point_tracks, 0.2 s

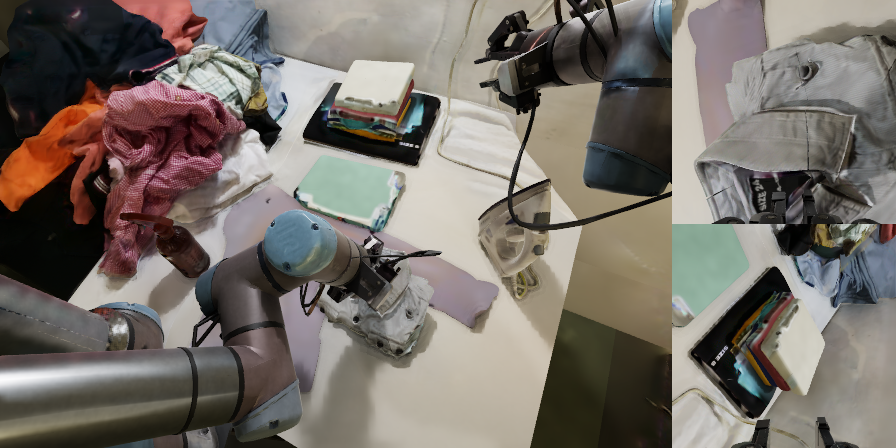R 248 -251 621, -25 -25 94, -34 -88 -33, 32. L 58 94 718, 34 24 91, -61 80 2, 13. Camera 764, -9 -51 -85
0: (543.6, 58.9, 0.509)
1: (490.7, 86.5, 0.629)
2: (484.1, 54.3, 0.613)
10: (347.1, 265.0, 0.609)
11: (361.6, 280.6, 0.718)
12: (372.2, 266.8, 0.718)

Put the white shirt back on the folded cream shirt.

0: (543.3, 58.9, 0.509)
1: (490.6, 86.6, 0.630)
2: (483.9, 54.2, 0.613)
10: (345.6, 256.5, 0.584)
11: (363.0, 271.3, 0.693)
12: (369.8, 262.5, 0.693)
